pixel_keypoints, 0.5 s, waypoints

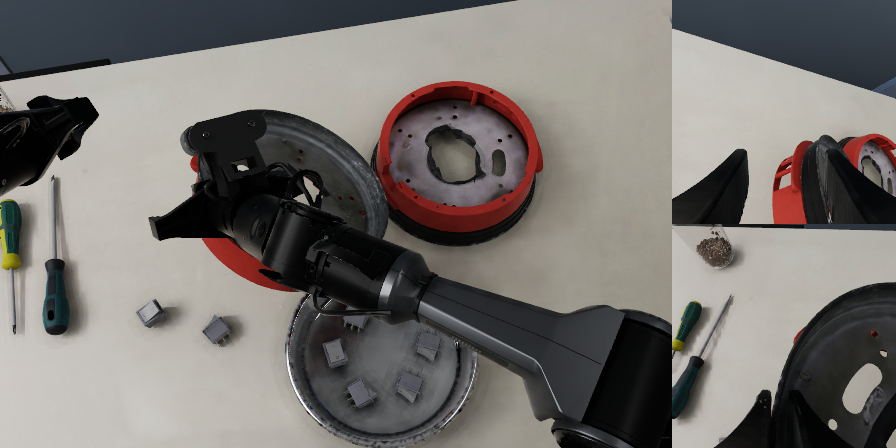R -144 -36 726, -55 -21 81, 83 -30 48, 7. L -260 -100 640, 29 -46 84, 83 -32 -46, 42. Camera 852, -4 -43 -90

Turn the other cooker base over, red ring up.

R474440399389391390407393394 L164391515286292481262358509
